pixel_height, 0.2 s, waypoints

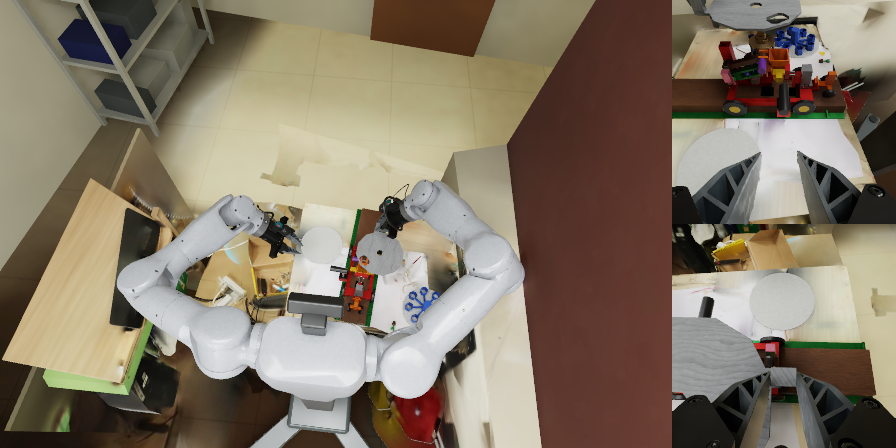R 165 1144 613, -49 86 10, 20 0 98, 17. L -100 1164 537, 70 70 -13, -19 0 -98, 28. Camera 1355, 2 88 48, 100 -2 0

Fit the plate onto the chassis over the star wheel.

R378227207500500500483 L298249191500500500501
